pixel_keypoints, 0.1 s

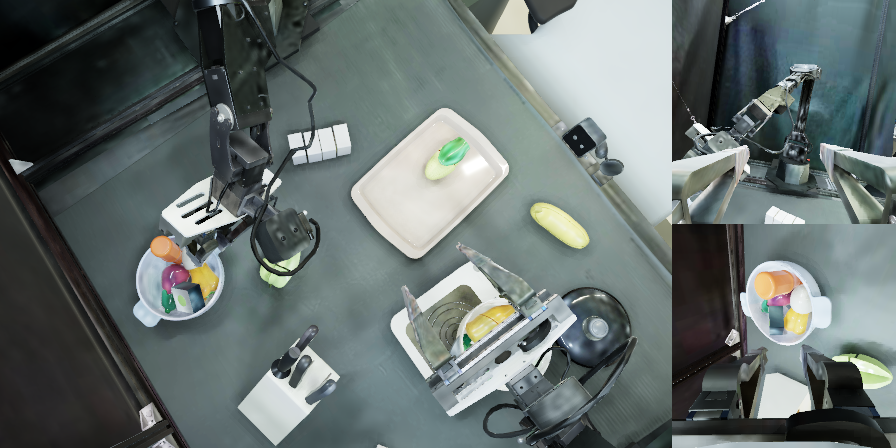R -162 35 648, -30 68 67, 59 -42 69, 32. L 97 49 488, -61 -79 -9, 79 -61 -2, 60. Camera 758, 0 -21 -98

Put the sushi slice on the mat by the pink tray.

R383440505353553507383529502 L672717500
